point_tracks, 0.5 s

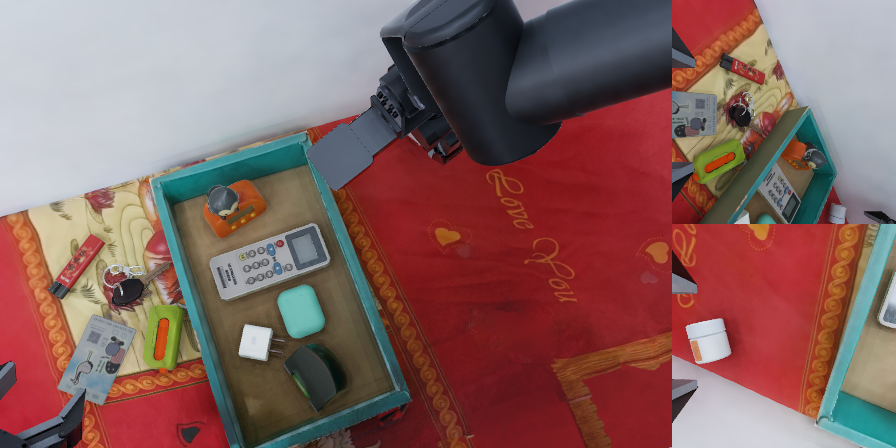R 93 -112 831, 5 8 100, -61 -79 9, 65. L -283 160 732, 27 -52 81, 94 31 -12, 70. Camera 840, 0 -35 -94
0: (427.2, 96.3, 0.712)
1: (443.5, 153.0, 0.827)
2: (396.2, 93.3, 0.835)
10: (-38.4, 487.2, 0.635)
11: (86.7, 403.6, 0.727)
12: (3.7, 372.5, 0.737)

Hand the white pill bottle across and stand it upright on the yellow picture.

0: (412.3, 83.2, 0.757)
1: (455.1, 133.9, 0.863)
2: (398.9, 89.7, 0.884)
10: (-38.4, 487.4, 0.635)
11: (87.1, 403.8, 0.727)
12: (3.3, 372.4, 0.737)
